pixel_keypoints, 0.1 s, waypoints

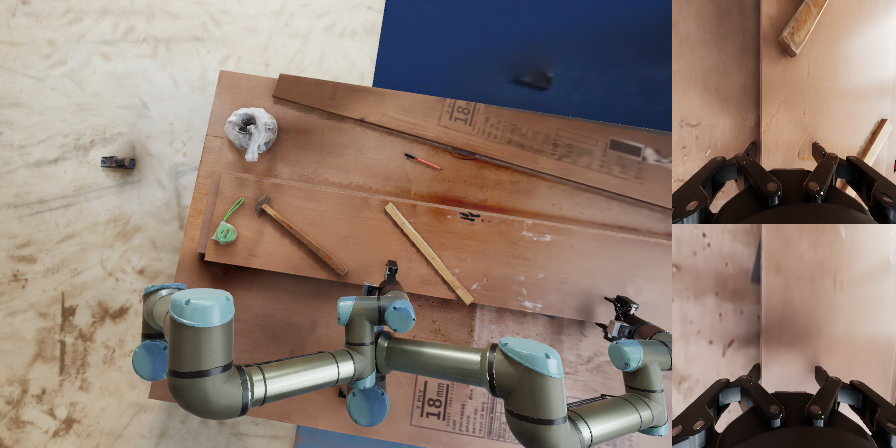R 893 291 1132, 5 -17 98, 15 -97 -18, 87. L 169 180 1141, 4 -17 98, 15 -97 -18, 87. Camera 1169, 0 -12 -99

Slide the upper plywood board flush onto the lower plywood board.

R796656493763650493771609495 L553597494553553493546603495
